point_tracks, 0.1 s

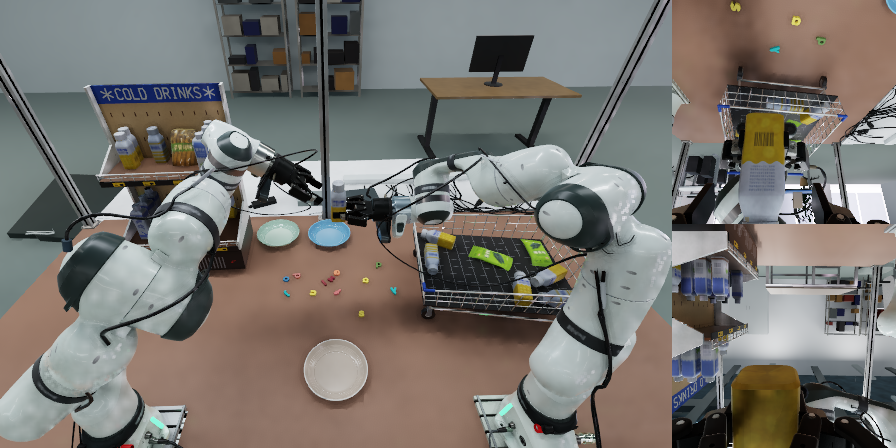R 0 -42 1021, -100 2 -1, 2 62 -79, 46. L -46 -92 985, 80 44 40, -5 -62 78, 80. Camera 996, 0 -79 -61
0: (374.1, 209.8, 1.022)
1: (335.7, 204.5, 1.047)
2: (336.0, 216.8, 0.995)
10: (286.5, 173.7, 0.937)
11: (320.6, 184.9, 1.024)
12: (321.1, 203.0, 0.946)

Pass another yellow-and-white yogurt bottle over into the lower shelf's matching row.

0: (372.5, 209.3, 1.024)
1: (334.2, 207.5, 1.032)
2: (334.4, 212.2, 1.011)
10: (285.8, 171.3, 0.936)
11: (320.7, 182.8, 1.020)
12: (320.6, 200.4, 0.941)
